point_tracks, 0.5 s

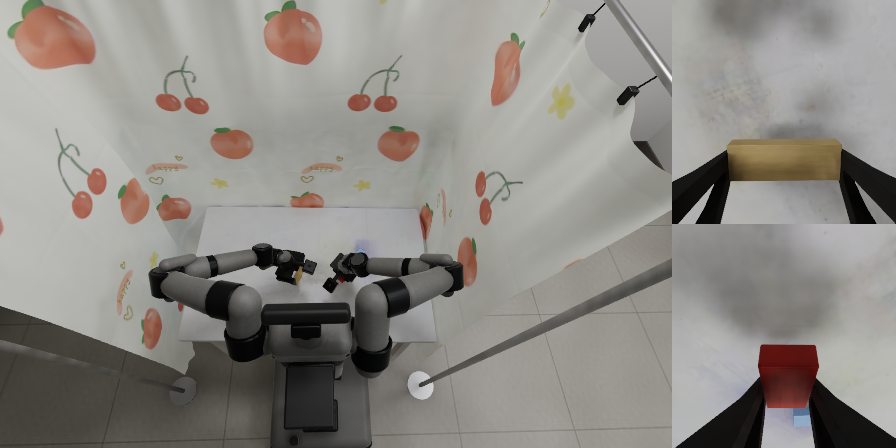R 38 193 1377, 3 42 91, -78 -56 28, 28. L -145 189 1333, 28 56 78, -32 82 -47, 71. Camera 1370, 1 -50 -87
0: (345.7, 264.3, 1.268)
1: (350.8, 277.9, 1.370)
2: (341.0, 270.3, 1.384)
10: (284.5, 259.1, 1.239)
11: (292.7, 285.6, 1.311)
12: (301.7, 263.8, 1.355)

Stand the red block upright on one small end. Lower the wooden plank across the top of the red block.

0: (349.1, 252.6, 1.283)
1: (347.9, 271.1, 1.375)
2: (342.6, 263.4, 1.391)
10: (286.1, 242.4, 1.273)
11: (288.6, 269.1, 1.345)
12: (303.2, 254.5, 1.376)
